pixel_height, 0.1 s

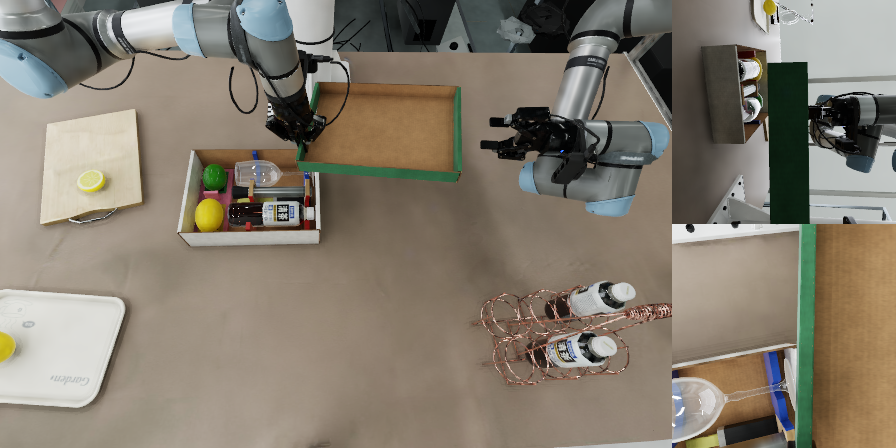R -43 617 493, 17 98 -3, 98 -17 -14, 10. L 362 558 496, -97 17 16, -16 -99 3, 70. Camera 799, 5 90 43, 100 -5 0

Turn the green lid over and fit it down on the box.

R303146182500500500490 L460132233500499503499
